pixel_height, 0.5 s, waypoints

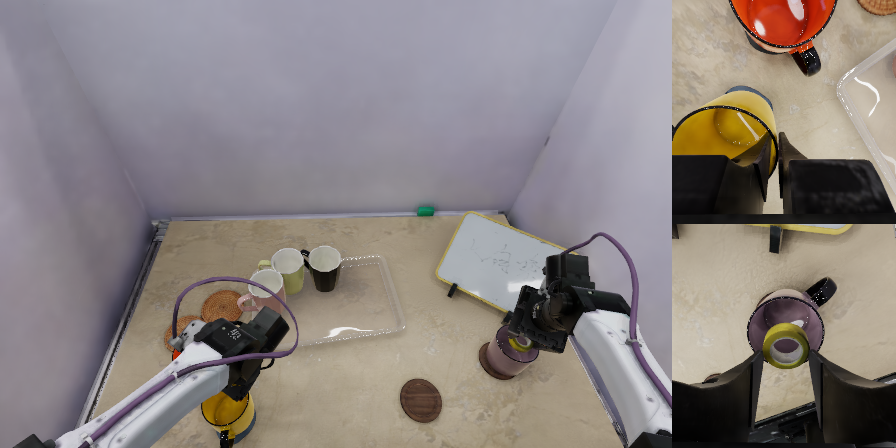R 408 706 345, 17 90 39, 89 3 -46, 46. L -190 735 261, -42 87 28, 45 -7 89, 6. Camera 837, 1 73 69, 100 -1 0

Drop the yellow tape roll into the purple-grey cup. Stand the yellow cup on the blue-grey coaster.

R520340106491499502454 L239386079500501500494
